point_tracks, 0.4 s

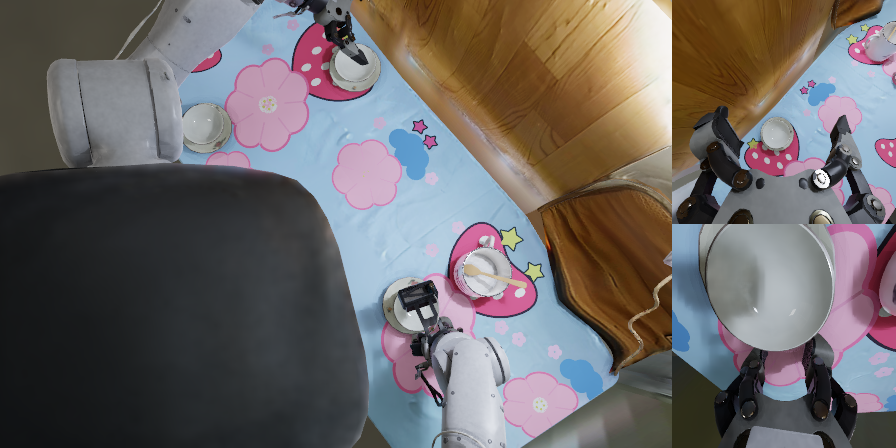R 188 223 996, -8 1 100, 95 -31 8, 51. L 67 -346 875, 79 23 57, -17 97 -16, 121. Camera 1034, 0 -17 -99
0: (446.8, 348.9, 0.876)
1: (412.5, 340.0, 0.993)
2: (445.1, 328.5, 0.998)
10: (318.7, -3.6, 0.807)
11: (367.3, 66.0, 0.864)
12: (379.5, -6.2, 0.886)

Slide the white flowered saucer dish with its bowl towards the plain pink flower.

0: (419.9, 315.1, 0.886)
1: (389.1, 306.7, 1.003)
2: (422.1, 299.9, 1.008)
